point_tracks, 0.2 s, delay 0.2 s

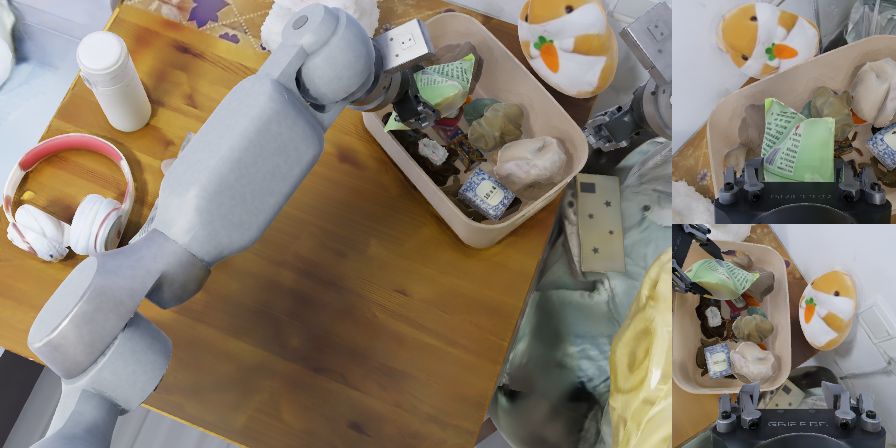R 309 -125 969, -2 -8 100, 80 -59 -3, 64. L 125 -173 1142, 46 -3 89, 31 94 -13, 61. Camera 1156, 0 -35 -94
0: (653.5, 105.8, 0.849)
1: (581.9, 134.3, 0.970)
2: (642.8, 89.5, 0.967)
10: (394.3, 82.2, 1.036)
11: (441.2, 120.9, 1.137)
12: (421.1, 64.2, 1.147)

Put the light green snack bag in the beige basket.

0: (653.6, 105.9, 0.849)
1: (581.7, 134.5, 0.970)
2: (643.0, 89.4, 0.967)
10: (394.1, 88.7, 1.051)
11: (435.2, 112.0, 1.155)
12: (424.7, 84.3, 1.160)
